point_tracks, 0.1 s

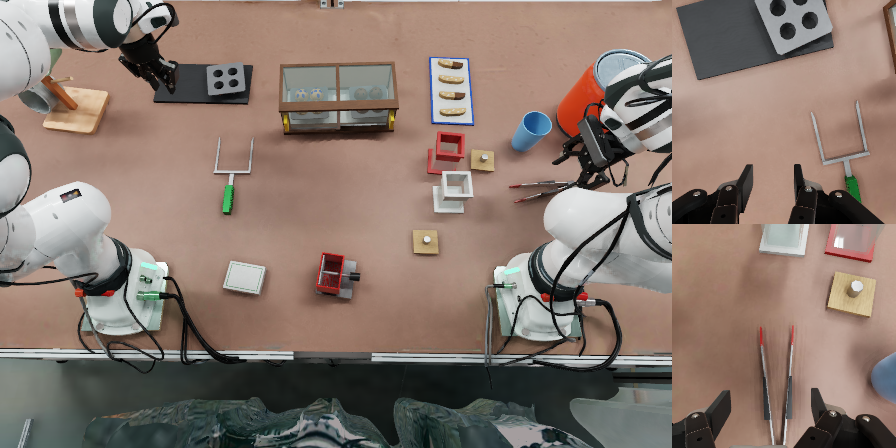R 598 -127 1050, -39 39 83, -15 -92 35, 75. L -428 -340 981, 0 35 93, 96 24 -10, 41. Camera 1034, -1 -36 -93
0: (604.2, 151.8, 0.949)
1: (567.3, 192.1, 1.033)
2: (554.6, 160.6, 1.066)
10: (141.0, 50.0, 0.868)
11: (174.8, 89.6, 0.978)
12: (152.3, 84.5, 0.984)

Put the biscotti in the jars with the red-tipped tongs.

0: (601.3, 153.8, 0.958)
1: (564.9, 193.5, 1.042)
2: (552.5, 162.2, 1.075)
10: (141.0, 50.0, 0.868)
11: (174.6, 89.6, 0.978)
12: (152.3, 84.5, 0.983)
